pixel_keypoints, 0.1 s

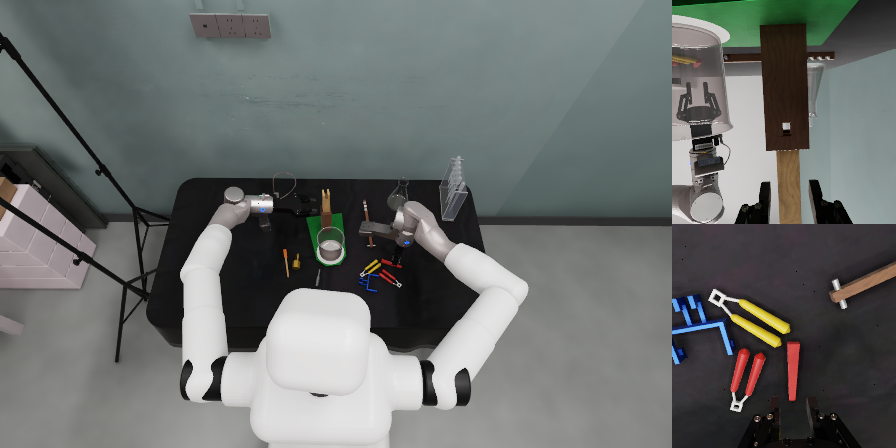R 208 121 1321, -2 52 85, 34 -80 50, 25. L -82 -61 1300, 95 1 32, -16 -84 51, 35. Camera 1243, 2 -52 -85

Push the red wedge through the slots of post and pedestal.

R565527500558558503561545499 L442472500475462502477485498
